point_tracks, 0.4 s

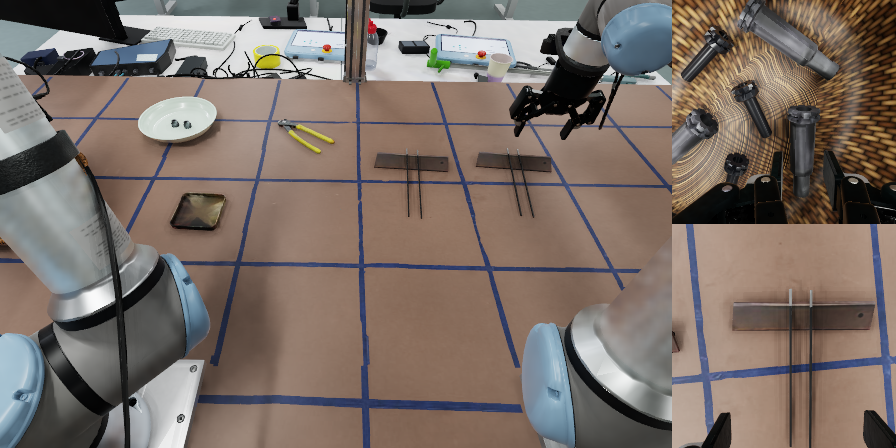R 413 -180 750, 0 56 83, 99 9 -6, 89. L -612 -79 802, -1 65 76, 79 -46 41, 32. Camera 591, 1 -65 -76
0: (569.4, 84.8, 0.650)
1: (511.2, 134.0, 0.753)
2: (565.8, 137.9, 0.747)
10: (20.3, 142.9, 0.711)
11: (68.6, 182.8, 0.813)
12: (42.4, 192.9, 0.792)

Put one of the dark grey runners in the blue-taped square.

0: (569.5, 84.8, 0.650)
1: (511.3, 134.0, 0.753)
2: (565.9, 137.9, 0.747)
10: (21.2, 143.5, 0.713)
11: (61.3, 186.6, 0.807)
12: (51.0, 190.6, 0.799)
